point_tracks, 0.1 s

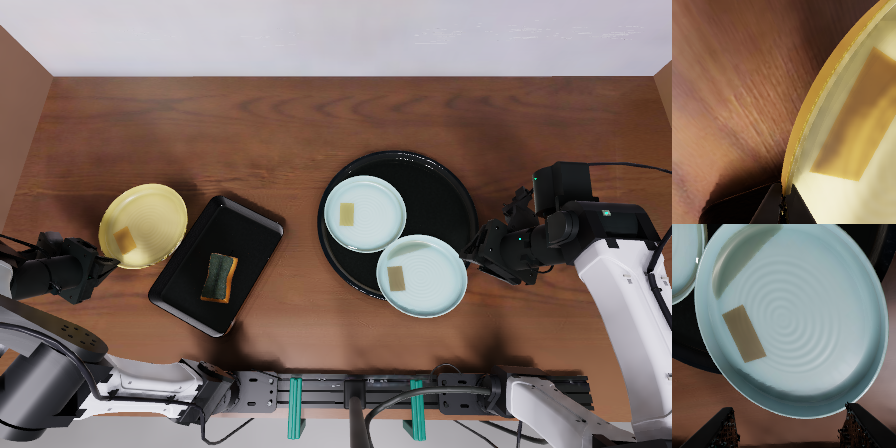R 241 62 643, -34 23 91, 85 50 19, 37. L -436 76 723, 26 -6 97, 41 -90 -16, 2. Camera 797, -1 -34 -94
0: (531.4, 247.6, 0.534)
1: (461.9, 251.5, 0.638)
2: (487.1, 267.1, 0.649)
10: (51.6, 274.4, 0.607)
11: (114.6, 258.0, 0.721)
12: (111.1, 267.9, 0.724)

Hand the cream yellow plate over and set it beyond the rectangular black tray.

0: (540.3, 260.4, 0.538)
1: (471.6, 264.8, 0.643)
2: (497.8, 281.6, 0.651)
10: (25.3, 276.7, 0.605)
11: (90.4, 260.0, 0.721)
12: (87.5, 269.2, 0.724)
